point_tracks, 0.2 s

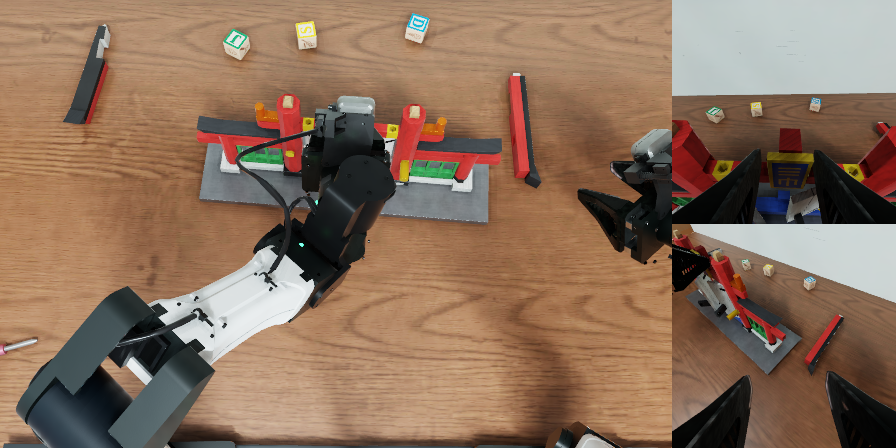R 311 -47 730, -55 -46 69, 78 -59 23, 56. L 17 -126 791, 7 -80 59, 100 7 -2, 42. Camera 885, 1 -33 -94
0: (703.0, 232.5, 0.646)
1: (581.4, 202.8, 0.721)
2: (625.9, 165.3, 0.738)
10: (343.0, 198.1, 0.720)
11: (373.9, 125.5, 0.791)
12: (324.7, 122.1, 0.792)

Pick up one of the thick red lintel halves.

0: (700.1, 185.8, 0.654)
1: (580.0, 166.2, 0.733)
2: (625.2, 134.1, 0.755)
10: (342.4, 208.8, 0.707)
11: (374.0, 133.6, 0.777)
12: (323.7, 130.0, 0.778)
